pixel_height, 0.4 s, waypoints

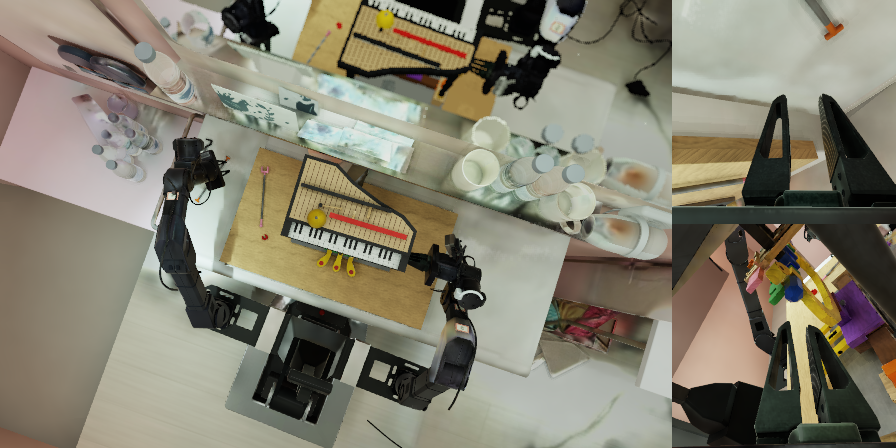R 175 1055 -20, -96 0 29, 21 70 68, 8. L -328 1224 241, 29 91 31, -29 -23 93, 19. Camera 1296, 0 100 6, 100 0 0

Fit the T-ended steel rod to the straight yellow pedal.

R404256241500500500499 L213173063477453501499
